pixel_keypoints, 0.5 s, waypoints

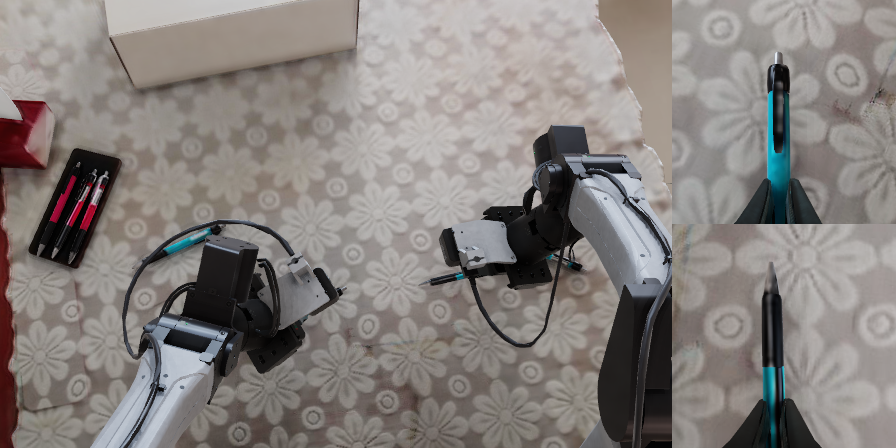R 183 61 926, -47 41 78, -23 -91 34, 8. L -51 117 900, 47 2 88, 53 79 -30, 9. Camera 951, 0 -32 -95

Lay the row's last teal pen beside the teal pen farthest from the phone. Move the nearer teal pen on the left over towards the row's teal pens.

R741496484671547493670525489 L477640491531635492524615488
